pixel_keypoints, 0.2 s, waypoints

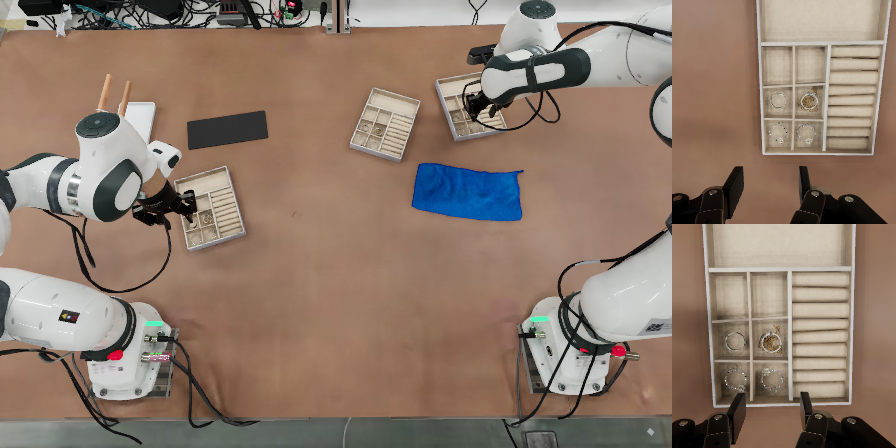R 416 -307 1140, 3 36 93, 98 -19 4, 50. L -381 -6 976, 4 45 89, 95 -29 11, 50. Camera 1035, -1 -35 -93

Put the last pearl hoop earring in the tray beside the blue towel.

R666286461639334465660328465 L323459500359489500329504500
